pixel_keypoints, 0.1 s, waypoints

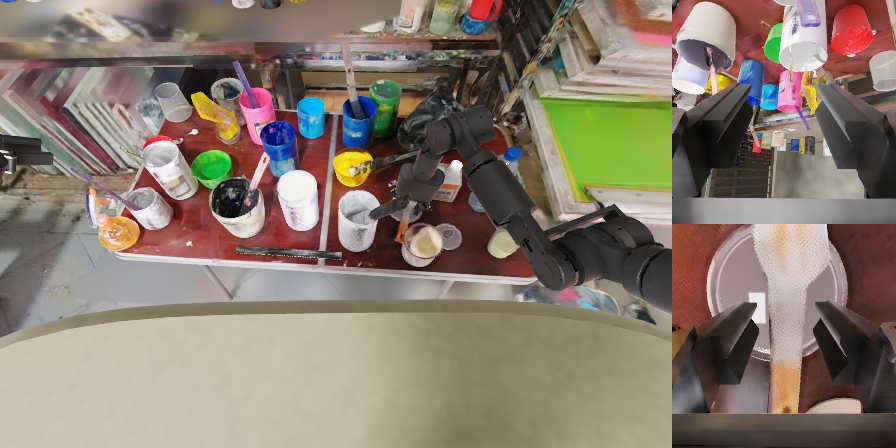R 201 -44 895, 5 33 94, 96 23 -13, 38. L -571 -140 615, 54 -11 83, -73 -56 40, 43. Base. Head 0 60. Camera 785, -1 -50 -87

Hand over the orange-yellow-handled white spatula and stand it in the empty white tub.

R579451507568477504575480509 L123383500199380502211405497 B500500500 E500498
